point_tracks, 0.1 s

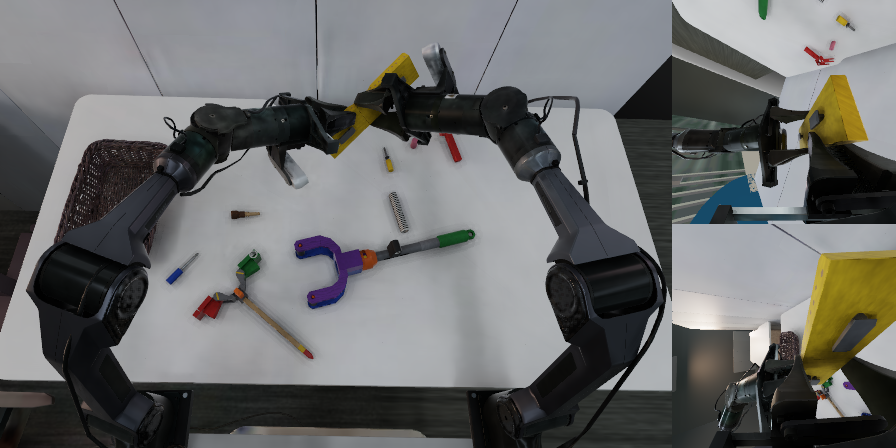R 58 -192 725, -80 -20 57, 48 38 79, 52. L 13 -177 716, 85 -22 48, -51 -62 60, 15. Camera 903, 3 -41 -91
0: (437.8, 112.9, 0.656)
1: (361.8, 96.2, 0.696)
2: (379.5, 121.5, 0.753)
10: (277.8, 125.2, 0.658)
11: (338.6, 112.3, 0.727)
12: (349.5, 122.1, 0.706)

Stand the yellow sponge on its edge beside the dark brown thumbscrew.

0: (437.9, 112.8, 0.656)
1: (367.1, 103.8, 0.712)
2: (374.7, 114.7, 0.737)
10: (277.8, 125.2, 0.658)
11: (340.9, 114.3, 0.722)
12: (347.1, 120.0, 0.710)
